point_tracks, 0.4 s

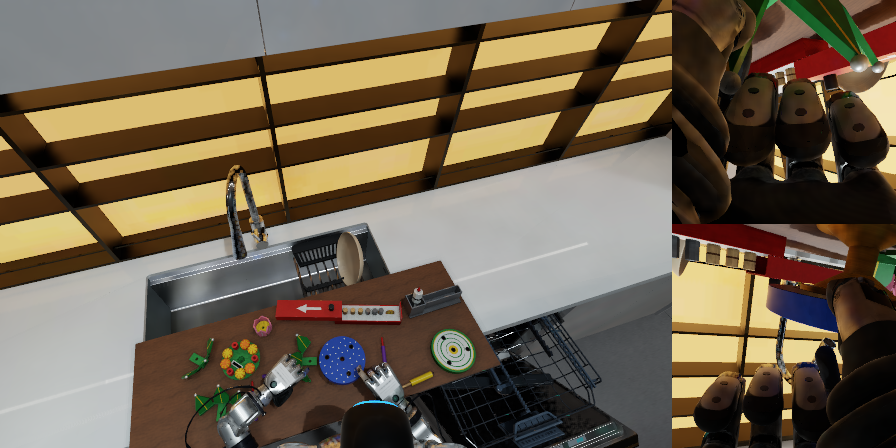R 75 391 912, -59 -6 80, 43 82 38, 38, tips 11 -81 146, 9 -131 144, 12 -90 92, 28 -90 92, 44 -95 87. L -98 401 932, 27 27 93, 70 -71 1, 4, tips -4 104 130, -7 119 129, 0 97 84, 14 99 85, 28 102 82. Camera 1038, -1 -63 -78
0: (398.7, 395.1, 0.815)
1: (360.3, 366.7, 0.901)
2: (369.2, 381.2, 0.923)
3: (0.011, -0.081, 0.146)
4: (0.009, -0.131, 0.144)
5: (0.012, -0.090, 0.092)
6: (0.028, -0.090, 0.092)
7: (0.044, -0.095, 0.087)
10: (280.8, 381.0, 0.821)
11: (302.4, 371.1, 0.932)
12: (296.2, 377.5, 0.932)
13: (-0.004, 0.104, 0.130)
14: (-0.007, 0.119, 0.129)
15: (0.000, 0.097, 0.084)
16: (0.014, 0.099, 0.085)
17: (0.028, 0.102, 0.082)

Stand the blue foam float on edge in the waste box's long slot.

0: (389.1, 386.9, 0.833)
1: (352.1, 359.3, 0.918)
2: (361.7, 374.8, 0.942)
3: (0.011, -0.082, 0.146)
10: (280.7, 381.1, 0.821)
11: (301.9, 371.6, 0.932)
12: (296.7, 377.0, 0.932)
